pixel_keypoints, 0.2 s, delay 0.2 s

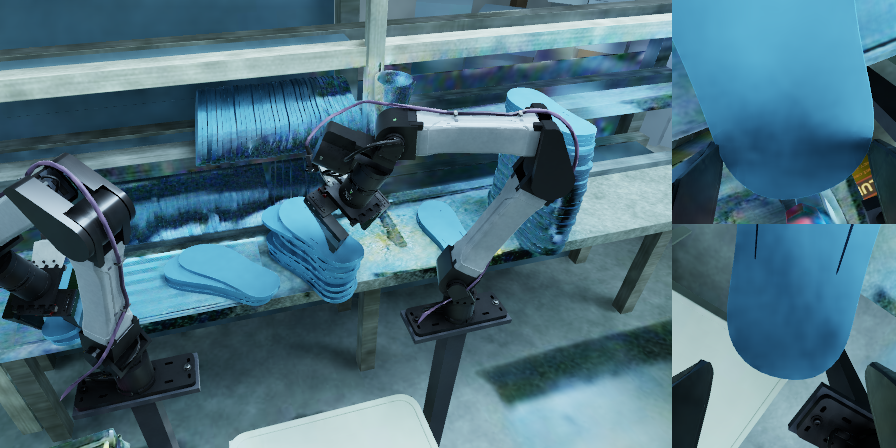R 22 19 954, -36 49 80, 67 -46 58, 86. L -524 185 947, 12 48 87, 99 -4 -11, 80. Camera 780, 0 -79 -61

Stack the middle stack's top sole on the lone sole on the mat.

R537466500492535499530495502 L188617520246642525212641520
